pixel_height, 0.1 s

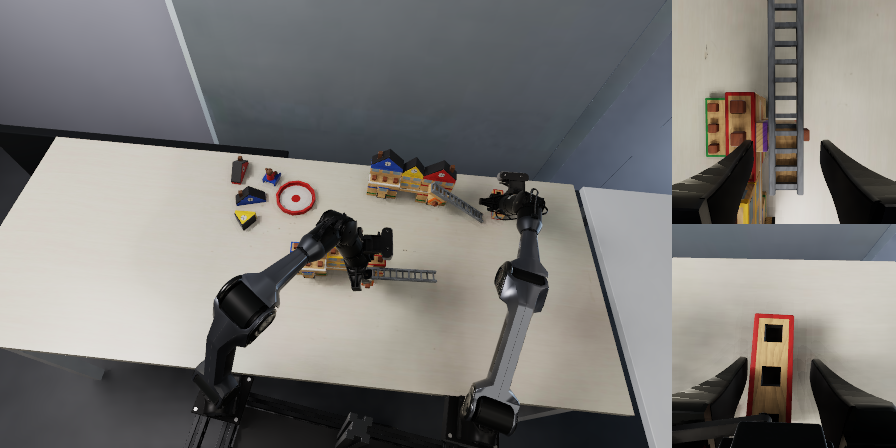R 548 1026 697, 9 82 56, 99 0 -16, 56. L 102 917 418, 34 94 -3, -5 -1 -100, 55. Camera 1056, 2 86 51, 100 -3 0

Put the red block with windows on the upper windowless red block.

R497205023499499500500 L366269139500500500499
